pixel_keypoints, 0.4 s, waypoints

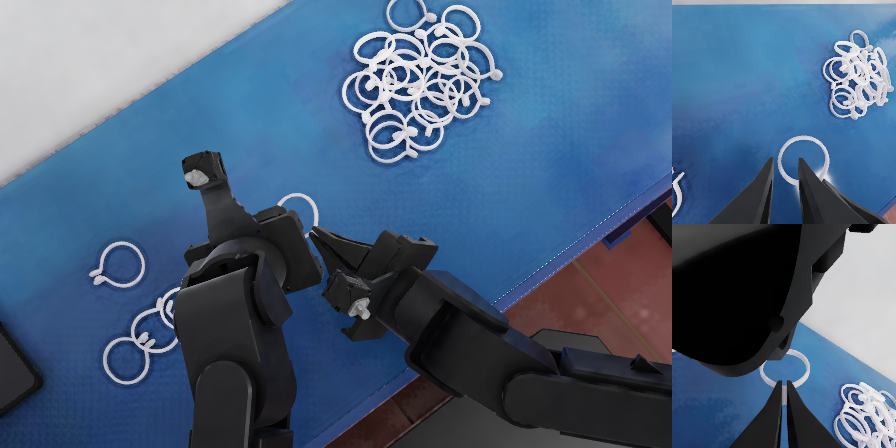R -12 12 822, -72 -54 44, 50 -84 -22, 3. L -57 1 818, 14 -39 91, 91 -31 -27, 19. Base. Camera 885, 0 -26 -97

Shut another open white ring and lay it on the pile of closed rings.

R591628510489528510499502511 L410591493462490493419513495 B500500500
